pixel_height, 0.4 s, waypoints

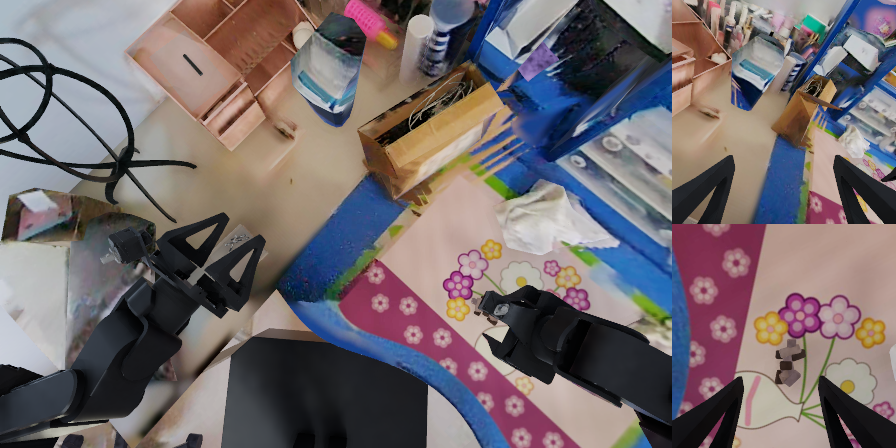R 207 560 -54, -29 94 16, 50 1 87, 59. L -156 433 62, 59 25 77, 76 -47 -44, 78. Camera 630, -7 98 16, 100 7 0

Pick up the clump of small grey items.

R508321068499501499501 L235236199501501500501
